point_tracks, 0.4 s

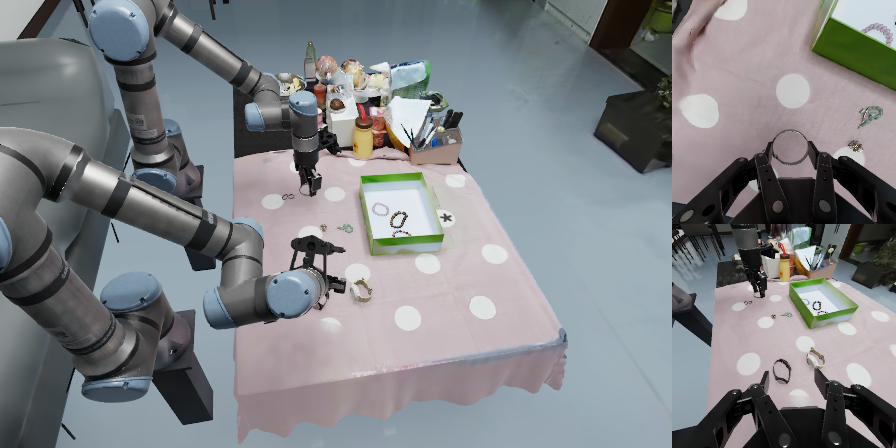R -39 127 1026, 12 4 99, 98 13 -12, 71. L -87 -114 1400, 0 69 73, 50 63 -60, 58. Camera 996, 0 -69 -72
0: (310.1, 283.9, 0.907)
1: (300.1, 276.0, 1.032)
2: (338.4, 281.5, 1.021)
10: (306.7, 157.9, 1.313)
11: (314.3, 195.4, 1.377)
12: (303.0, 181.0, 1.423)

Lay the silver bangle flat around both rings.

0: (310.1, 283.9, 0.907)
1: (300.1, 276.0, 1.032)
2: (338.4, 281.6, 1.021)
10: (283.8, 159.2, 1.337)
11: (291.3, 194.6, 1.405)
12: (282.8, 183.1, 1.443)
